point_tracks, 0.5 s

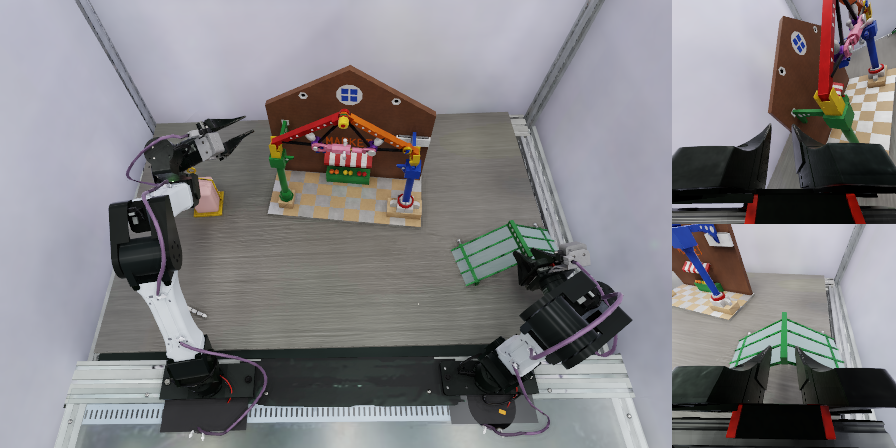R 437 67 958, -21 -81 55, 98 -17 12, 36. L -206 -223 953, 88 -46 6, 44 87 21, 29. Camera 966, -2 -50 -87
0: (552.0, 300.6, 0.893)
1: (514.9, 255.3, 0.955)
2: (537.4, 250.8, 0.961)
10: (198.7, 150.1, 0.946)
11: (251.3, 136.1, 0.958)
12: (240.8, 116.3, 0.948)

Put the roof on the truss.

0: (553.4, 299.2, 0.890)
1: (516.4, 253.6, 0.952)
2: (539.4, 248.7, 0.956)
10: (198.7, 150.1, 0.946)
11: (251.4, 136.3, 0.958)
12: (240.7, 116.2, 0.948)
